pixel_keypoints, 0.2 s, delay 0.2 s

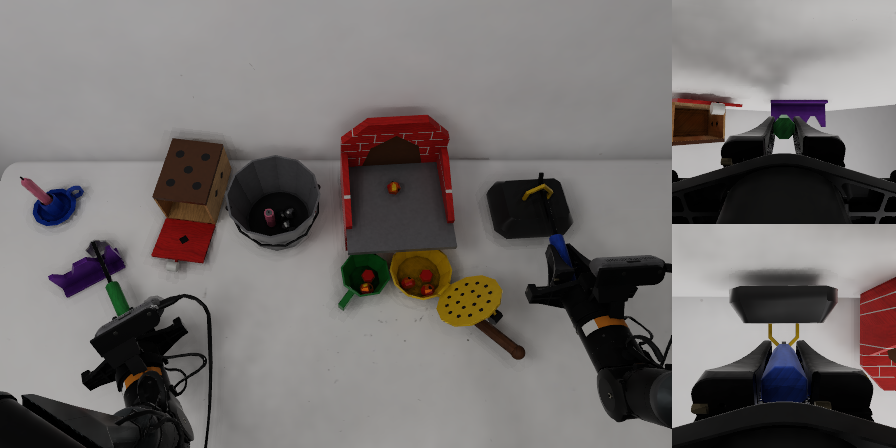R 333 44 738, -5 -67 74, -100 5 -3, 19. L -310 144 739, -48 -47 74, -84 49 -23, 19. Camera 776, 0 -44 -90

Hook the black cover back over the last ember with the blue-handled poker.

R759642500730544499716545500 L312736523291660525303649519
